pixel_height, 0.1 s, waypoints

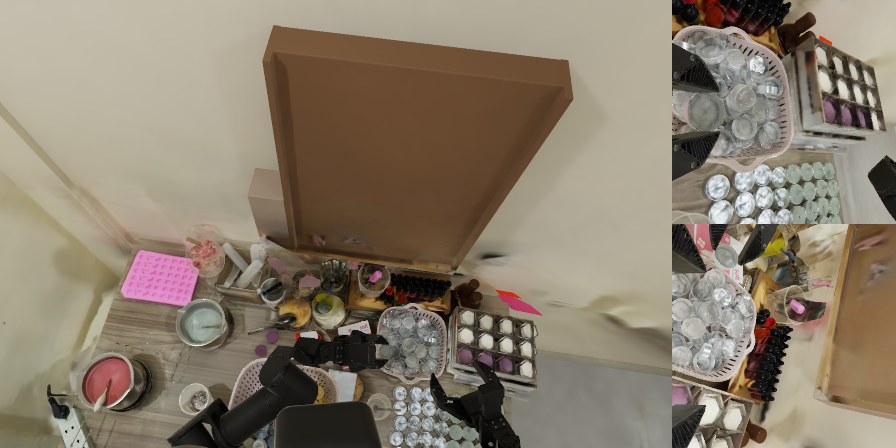R 312 1137 213, -25 54 81, 96 1 29, 108. L 152 1220 260, 75 65 12, -6 25 -97, 38. Camera 1375, 2 88 47, 100 -2 0

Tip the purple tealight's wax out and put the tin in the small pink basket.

L399353101473479505494
